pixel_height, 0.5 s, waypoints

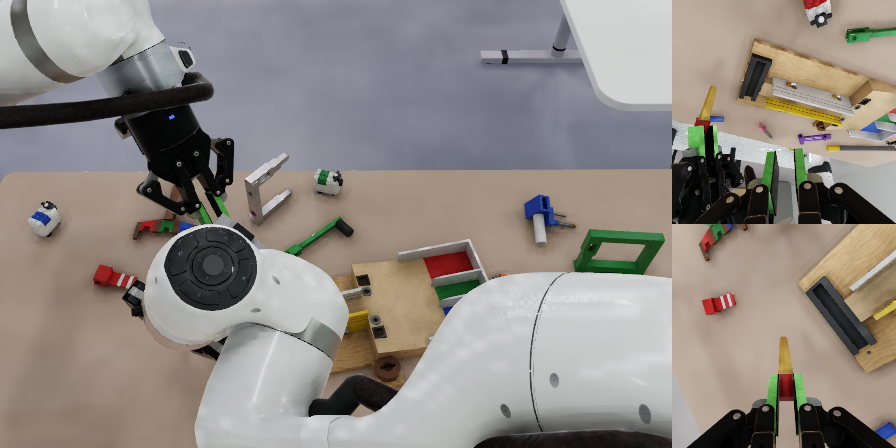R -206 720 397, -32 89 32, 81 43 -39, 16. L -155 648 518, 37 84 -40, 73 0 68, 19. Camera 836, 0 79 62, 100 0 0

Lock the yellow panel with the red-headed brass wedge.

R256312137443553522484 L215219188500500500499
